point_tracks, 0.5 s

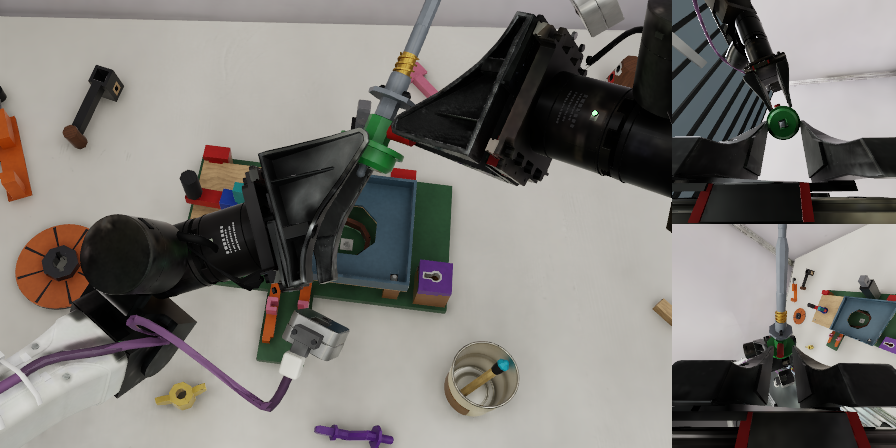R 65 -75 520, -74 -36 57, 54 19 82, 31. L 20 -53 538, 93 -28 -22, 25 6 97, 52. Camera 863, 4 -44 -90
0: (571.6, 175.7, 0.452)
1: (407.0, 113.4, 0.499)
2: (436.9, 134.5, 0.541)
10: (223.3, 200.8, 0.564)
11: (371.1, 162.8, 0.573)
12: (351.6, 148.4, 0.503)

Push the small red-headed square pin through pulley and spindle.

0: (635.8, 200.7, 0.425)
1: (454.0, 132.7, 0.470)
2: (481.3, 153.0, 0.514)
10: (223.3, 200.8, 0.564)
11: (365.9, 159.1, 0.553)
12: (357.8, 153.0, 0.523)
